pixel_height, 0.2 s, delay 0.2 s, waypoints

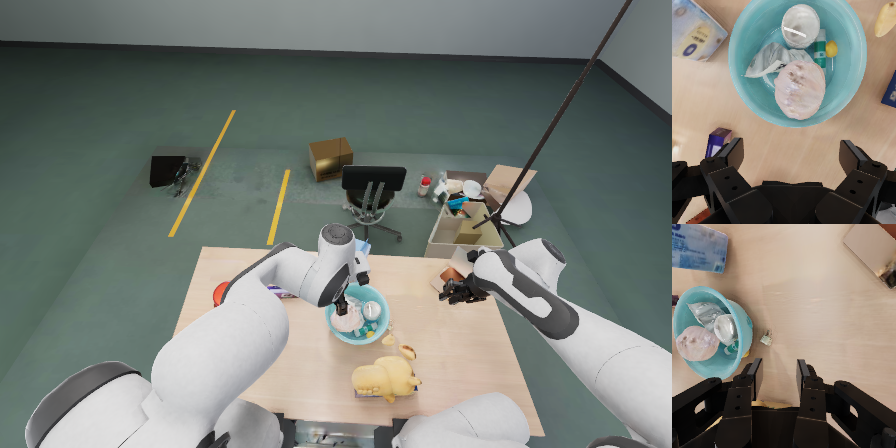R 364 839 386, -42 91 6, 90 42 -13, 32. L 13 833 380, 0 100 0, 33 0 -95, 84. Camera 1064, 2 78 63, 100 -2 0

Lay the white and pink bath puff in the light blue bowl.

R449298225500501500501 L335298231500500500501
